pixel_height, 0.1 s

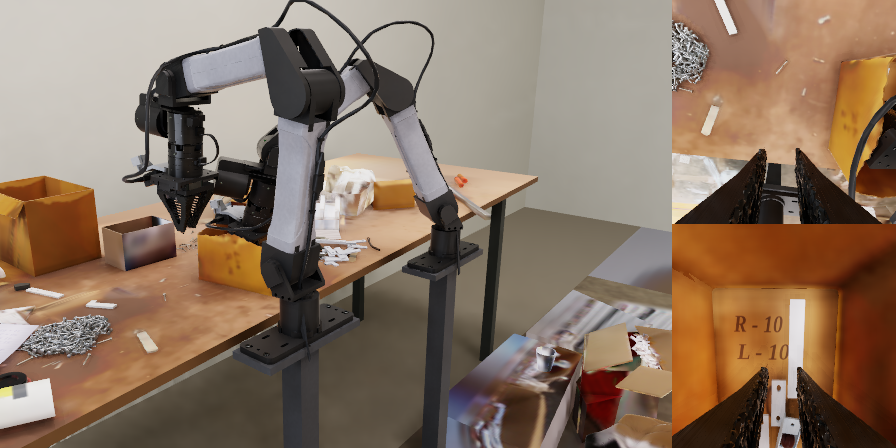R -182 425 1138, -28 95 16, 48 -1 87, 26. L -261 297 993, -7 100 3, 50 1 87, 26. Camera 454, 0 29 96, 100 0 0

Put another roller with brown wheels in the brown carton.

R245261032501501501501 L186223156500500500499
